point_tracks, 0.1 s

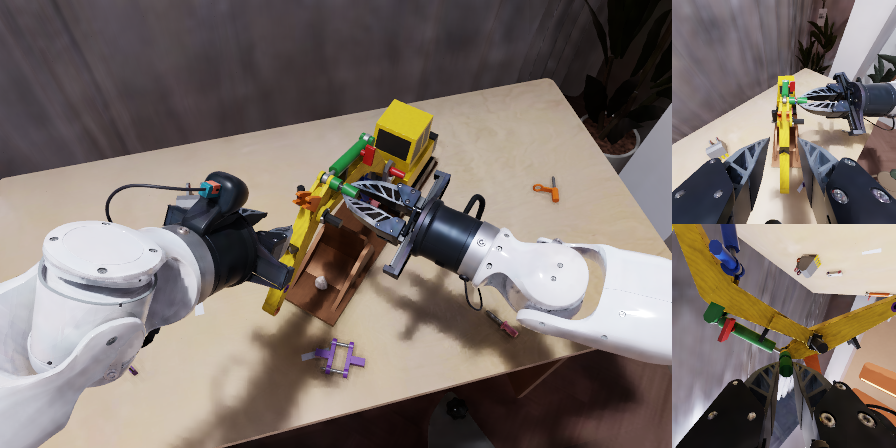R 27 -39 669, -85 -45 28, -51 83 -23, 14. L -73 5 594, 40 -21 89, 86 43 -28, 32. Camera 819, 0 -54 -84
0: (441.3, 236.4, 0.635)
1: (363.5, 183.1, 0.673)
2: (350.1, 204.7, 0.665)
10: (206.8, 257.3, 0.487)
11: (290.9, 238.9, 0.587)
12: (253.3, 219.0, 0.601)

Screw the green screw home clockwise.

0: (438.2, 236.0, 0.636)
1: (358.0, 189.1, 0.677)
2: (350.2, 197.9, 0.664)
10: (206.7, 257.3, 0.487)
11: (291.2, 239.0, 0.587)
12: (252.8, 218.8, 0.601)
